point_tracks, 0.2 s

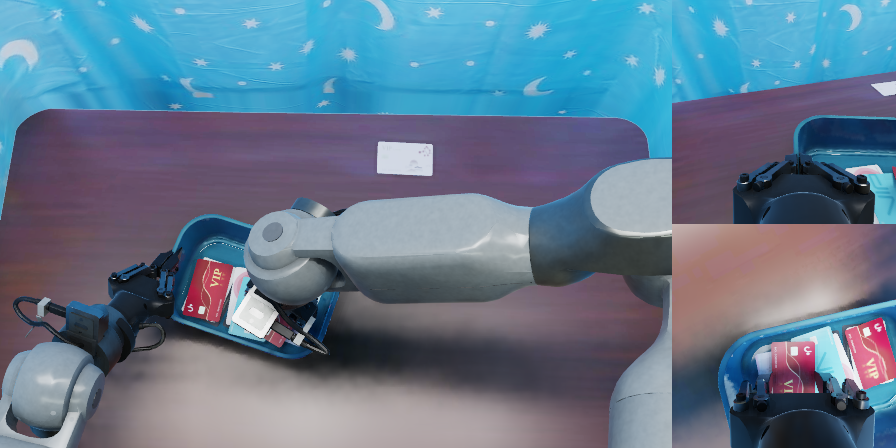R -80 125 1069, -10 31 95, -86 -50 7, 53. L -221 39 1064, 30 -52 80, 94 30 -16, 4. Camera 1078, 0 -34 -94
0: (282.3, 293.5, 0.955)
1: (301.7, 325.7, 1.066)
2: (257.4, 299.1, 1.072)
10: (134.4, 303.7, 0.968)
11: (186.0, 254.2, 1.062)
12: (170.5, 249.1, 1.065)

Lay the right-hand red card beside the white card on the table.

0: (284.5, 278.7, 0.912)
1: (301.9, 312.0, 1.024)
2: (260.0, 286.6, 1.028)
10: (134.4, 303.7, 0.968)
11: (184.7, 253.8, 1.062)
12: (171.8, 249.4, 1.065)
